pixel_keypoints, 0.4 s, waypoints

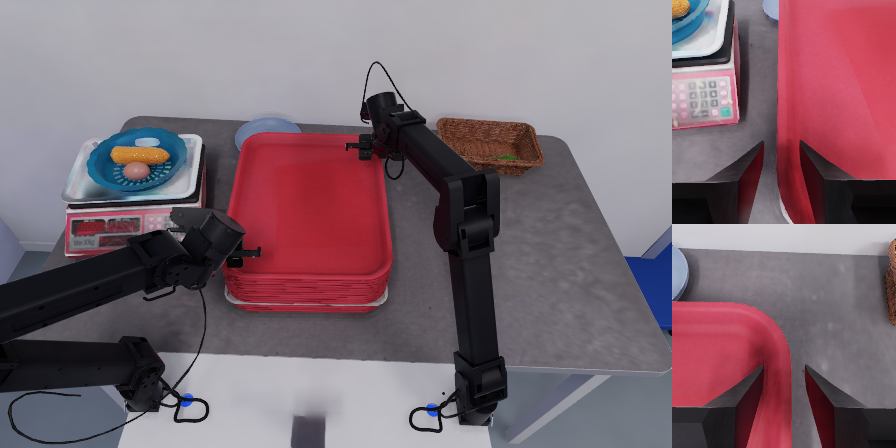R 107 -175 1070, -3 2 100, 100 1 3, 37. L -226 42 859, -4 -14 99, 100 3 4, 31. Camera 840, 4 -65 -76

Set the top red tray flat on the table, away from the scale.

R550380500532394500552395500 L371553502402532502373531501
